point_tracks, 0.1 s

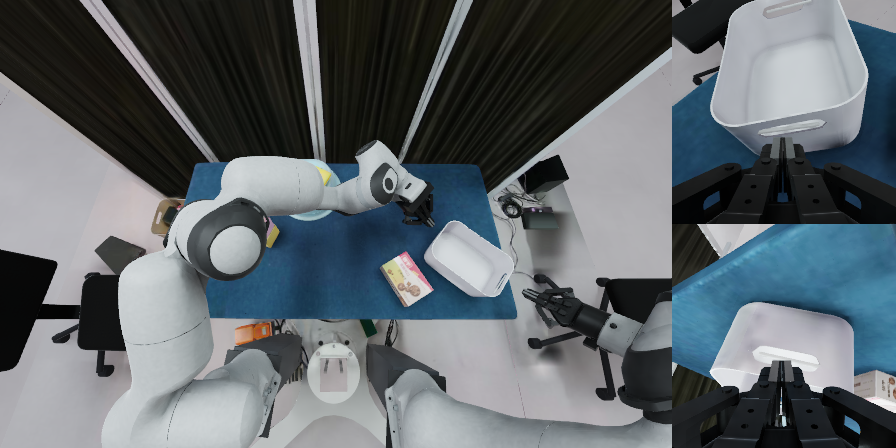R 570 207 716, -51 -29 81, -60 79 -10, 1. L 301 -7 793, 68 60 44, -65 76 -2, 1. Camera 858, 0 -36 -93
0: (585.4, 319.5, 0.618)
1: (532.5, 291.8, 0.717)
2: (528.7, 297.7, 0.715)
10: (408.6, 198.2, 0.741)
11: (426.7, 224.4, 0.793)
12: (430.9, 219.4, 0.793)

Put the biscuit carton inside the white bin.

0: (581.3, 314.0, 0.571)
1: (526.7, 289.5, 0.680)
2: (522.7, 295.3, 0.677)
10: (408.5, 197.1, 0.684)
11: (420.6, 226.2, 0.751)
12: (425.3, 221.7, 0.752)
